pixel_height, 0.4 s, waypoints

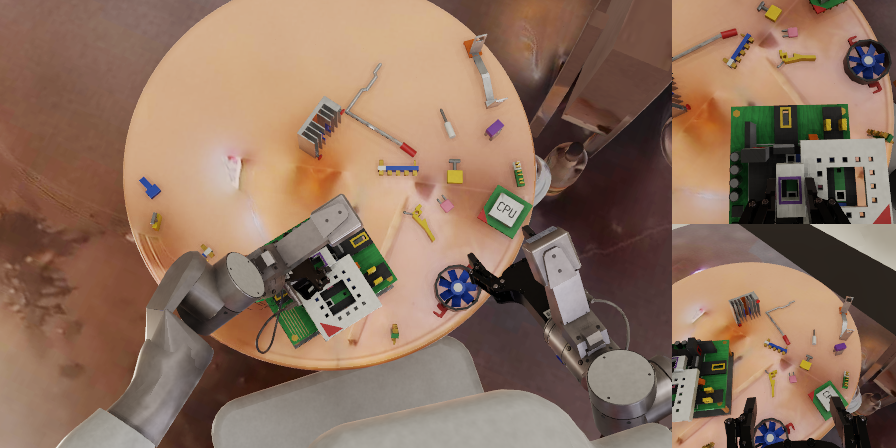R 208 1070 220, -36 59 72, 89 -1 45, 70. L -27 1183 225, 42 87 27, 54 1 -84, 26. Camera 1304, 0 97 23, 100 0 0

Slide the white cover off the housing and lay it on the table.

L322269121500500500486
